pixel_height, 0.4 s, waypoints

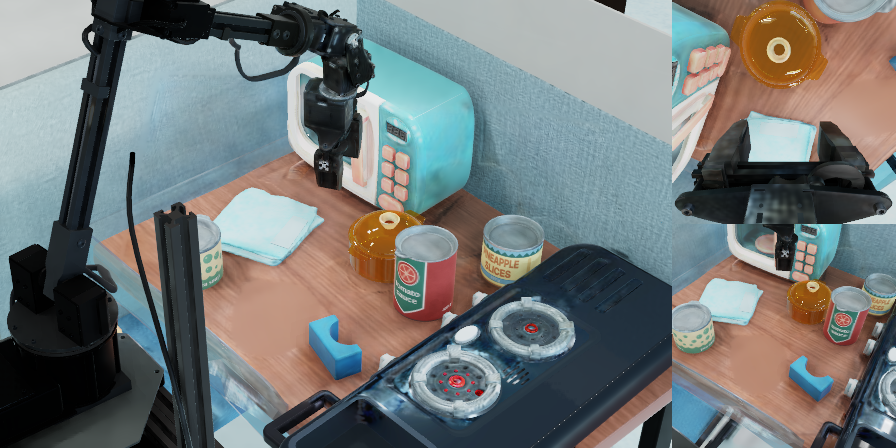R 8 785 1125, 0 100 4, -32 4 -95, 56. Camera 915, 0 61 79, 100 -1 0

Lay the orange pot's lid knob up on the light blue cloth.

R390176118497500500500
